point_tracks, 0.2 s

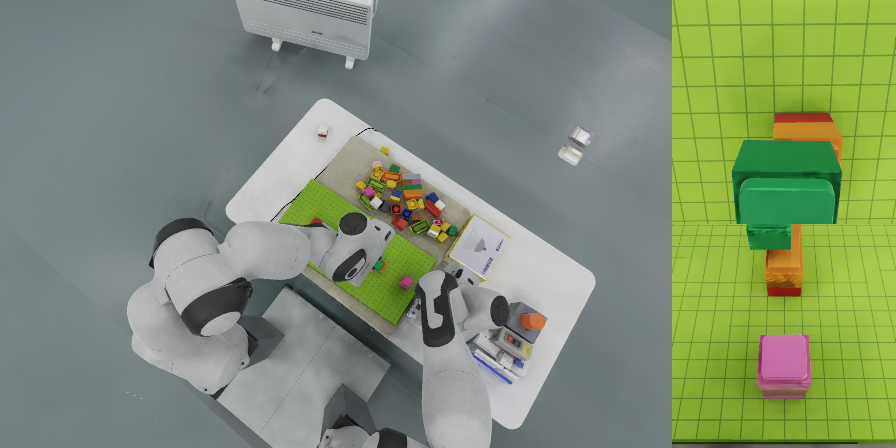R 274 200 1099, -34 2 94, 57 -79 22, 60. L 120 118 1147, 28 42 86, 58 -79 20, 31. Camera 1267, 0 -27 -96
0: (454.5, 298.6, 0.987)
1: (421.6, 302.9, 1.091)
2: (435.5, 280.5, 1.108)
10: (366.9, 247.8, 1.044)
11: (379.5, 255.5, 1.153)
12: (370.3, 268.8, 1.142)

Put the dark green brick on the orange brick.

0: (454.5, 298.6, 0.987)
1: (421.4, 303.2, 1.090)
2: (435.7, 280.2, 1.109)
10: (369.9, 247.3, 1.059)
11: (379.7, 259.3, 1.164)
12: (376.1, 264.5, 1.159)
